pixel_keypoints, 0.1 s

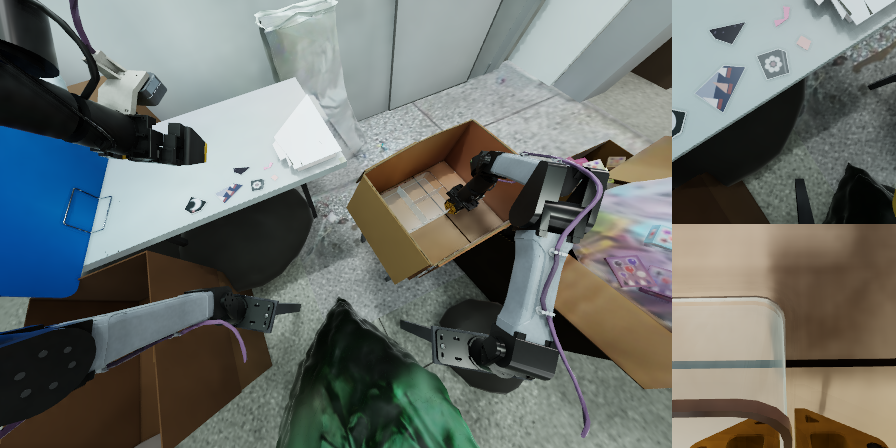R 452 -58 746, -11 48 87, 47 80 -38, 2. L -301 -136 352, 9 -8 99, 99 11 -8, 93. Camera 559, -6 -39 -92

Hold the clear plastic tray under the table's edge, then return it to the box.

R639444469615473471617475477 L282355613379398580332394575
